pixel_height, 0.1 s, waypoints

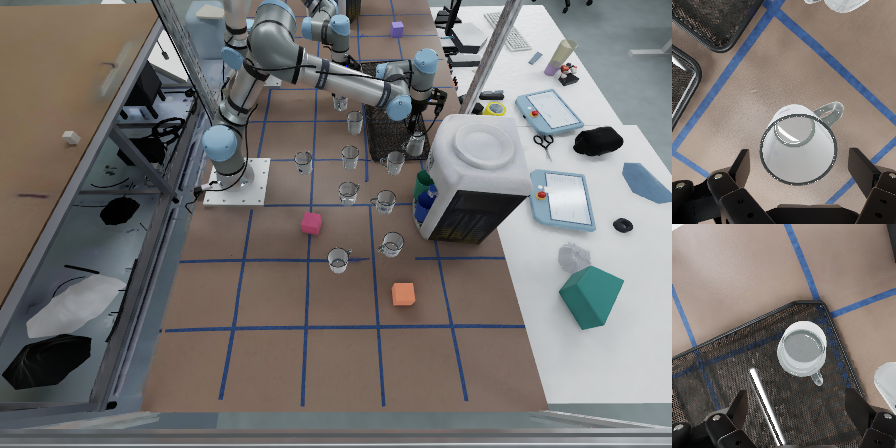R 308 863 931, 10 99 13, -35 15 -92, 87. L 6 914 1217, 0 100 0, -76 0 -65, 87. Camera 1004, -2 88 48, 100 2 0

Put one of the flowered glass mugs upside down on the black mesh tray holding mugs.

R409122153511499490501 L341094081500500500501
